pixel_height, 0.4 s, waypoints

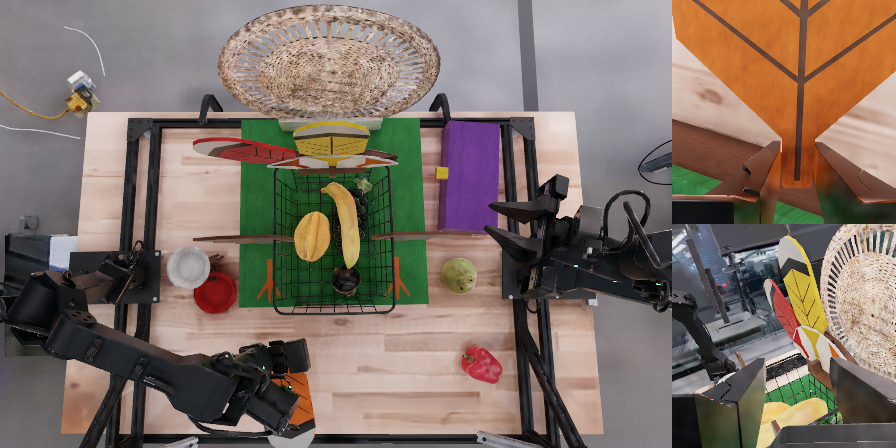R 232 546 82, -94 1 34, 33 24 91, 31. L -115 781 -147, 23 97 5, -95 23 -19, 15. Camera 920, 1 99 13, 100 -1 0

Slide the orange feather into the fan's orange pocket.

R495218374500500500501 L267347240504464462485
